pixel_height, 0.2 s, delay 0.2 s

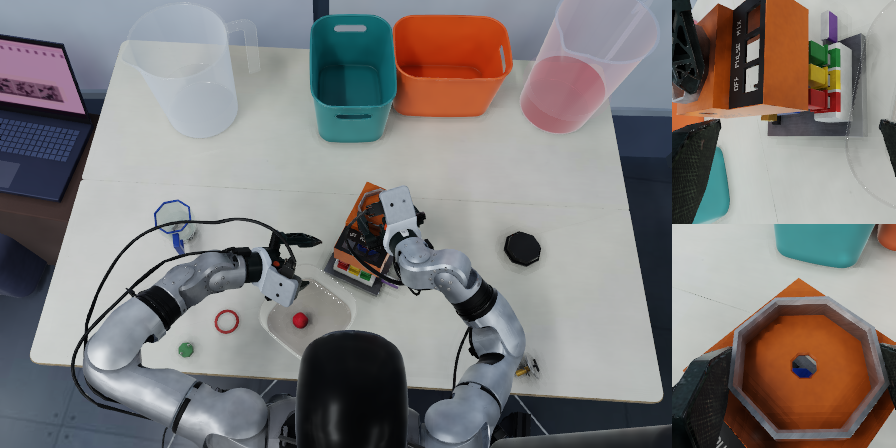R 91 819 395, -27 52 81, 94 -1 33, 72. L -33 834 299, 81 53 26, -28 73 -63, 80. Camera 990, 1 91 41, 100 -1 0

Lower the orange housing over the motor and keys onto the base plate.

R380209167503501502484 L310263156500500500502
